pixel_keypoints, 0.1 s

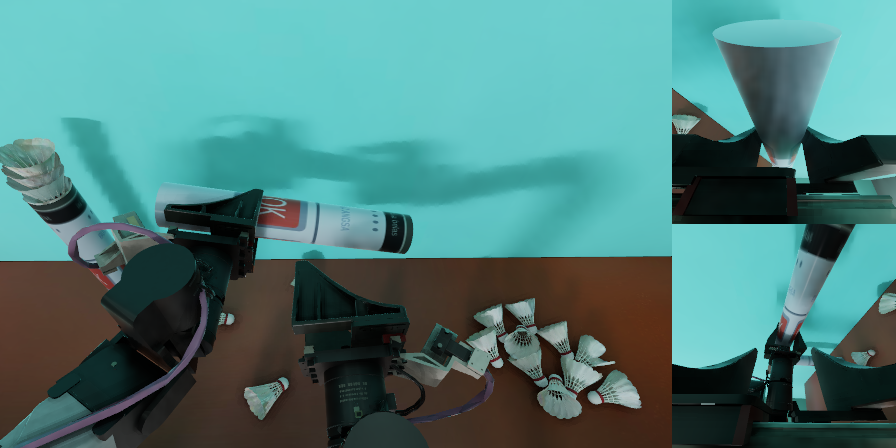R -26 75 386, -8 -78 62, 3 62 79, 87. L -118 -18 474, -1 -74 67, 22 -66 -72, 57. Camera 703, 4 -64 -77

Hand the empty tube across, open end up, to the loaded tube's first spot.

R475768497474553506476628507 L396603458408458467413507455
